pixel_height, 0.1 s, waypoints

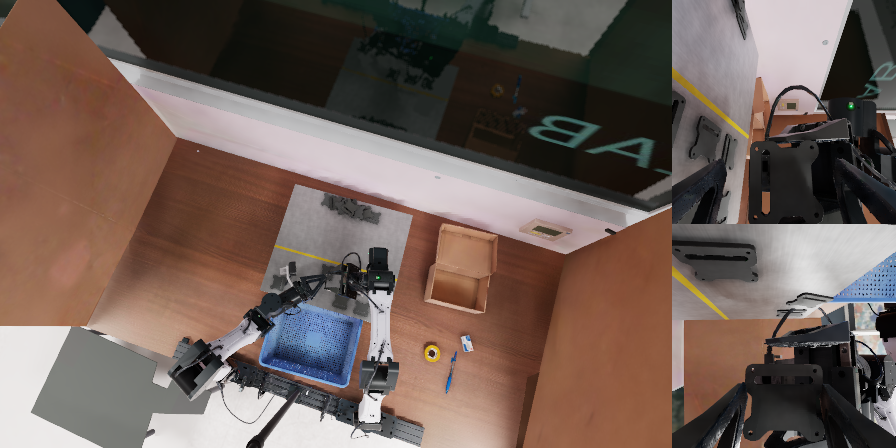R -36 1250 165, -86 50 9, -13 -5 -99, 49. L -58 1253 170, 86 7 51, 7 -100 2, 68. Camera 1475, -1 96 27, 100 1 0

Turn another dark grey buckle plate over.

R333280224507497499456 L318278222499501499502
